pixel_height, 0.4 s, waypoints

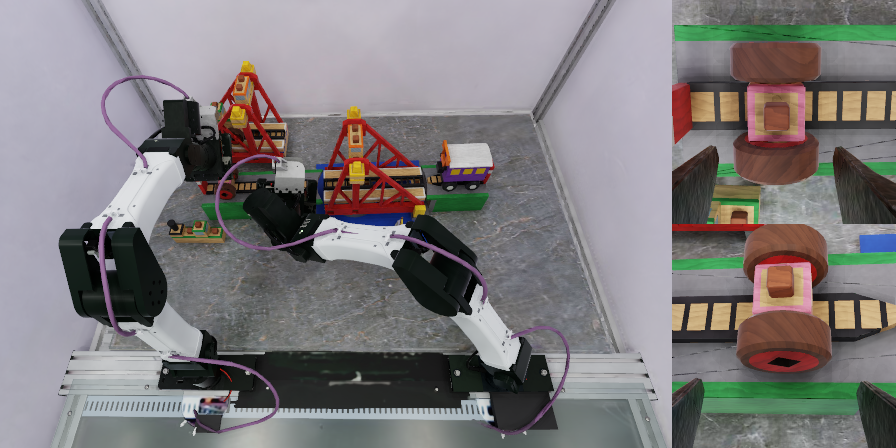R -140 731 491, -9 33 94, 99 14 5, 75. L -301 700 537, 0 79 62, 100 -1 1, 55. Camera 850, -3 87 49, 100 3 0

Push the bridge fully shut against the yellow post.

R289193129499503502500 L219173149500500499501
